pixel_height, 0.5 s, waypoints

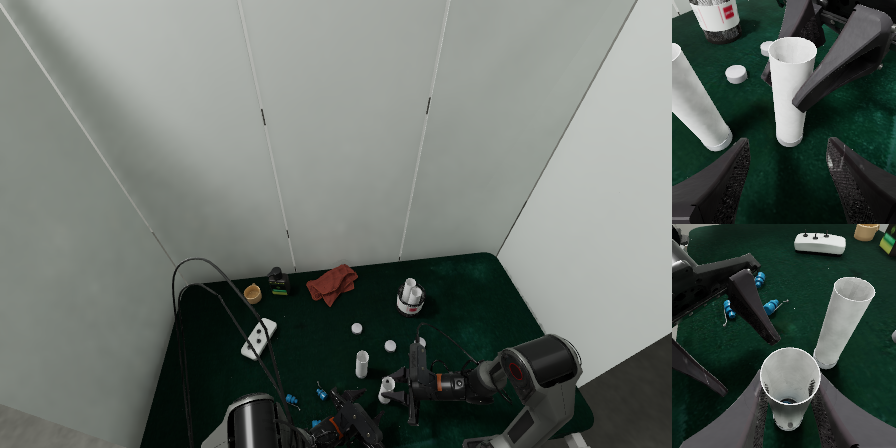R 108 882 260, -85 50 15, 17 0 99, 31. L 63 901 226, 66 49 56, 64 2 -77, 61. Camera 975, -2 71 70, 100 3 0

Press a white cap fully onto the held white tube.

R388388092499500499525 L383396053500501500501
